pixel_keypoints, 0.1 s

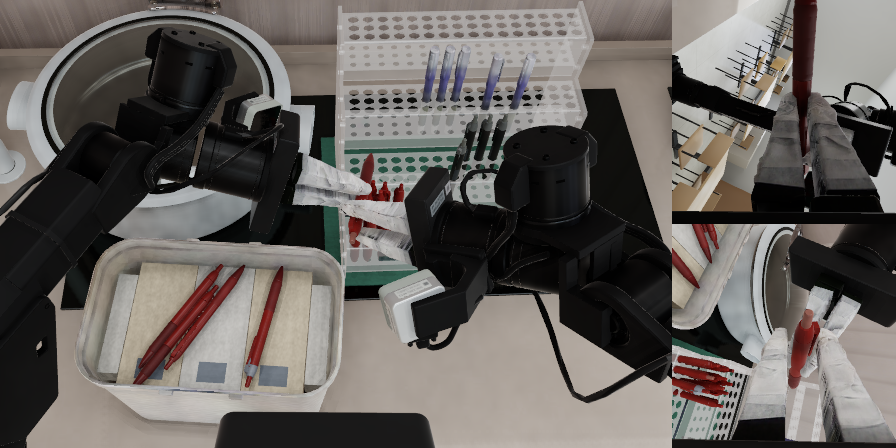R 20 1 641, -84 -14 52, -21 -80 -57, 20. L 15 -29 674, 95 22 22, 31 -72 -62, 8. Camera 854, 2 -52 -86

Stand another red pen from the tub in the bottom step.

R652532499524513491519486508 L389408503520441507512466499
